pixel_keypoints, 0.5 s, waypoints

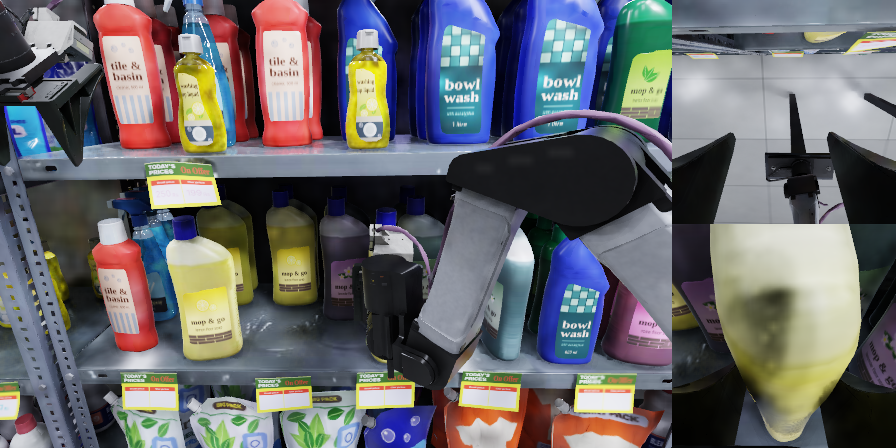R 89 129 643, 11 -28 95, 99 2 -11, 59. L -354 -87 424, 2 67 74, 100 1 -4, 87. Camera 76, -2 -94 -33

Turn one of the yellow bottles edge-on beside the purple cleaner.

R570641505562587499584590500 L133237500
